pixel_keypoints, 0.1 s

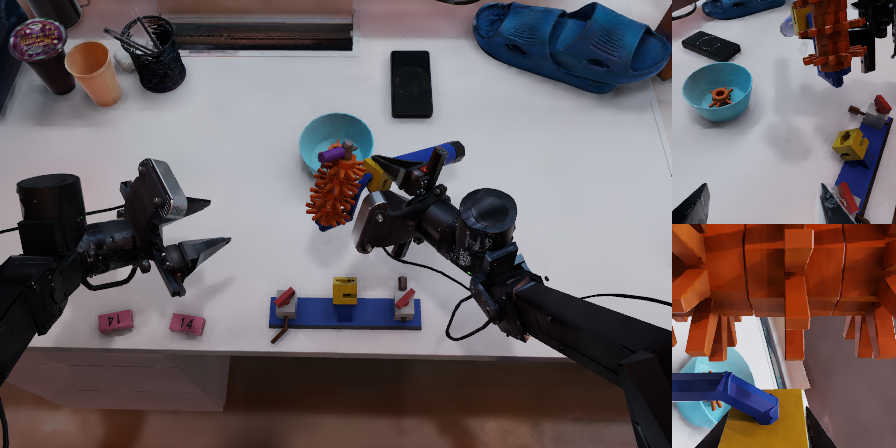R 53 -66 788, -66 -58 47, 24 -76 -61, 34. L -156 -2 750, 81 -22 55, 50 75 -43, 53. Camera 843, -3 -46 -89

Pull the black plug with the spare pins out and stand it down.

R599492477520444471530400487 L298526517405530510381459512
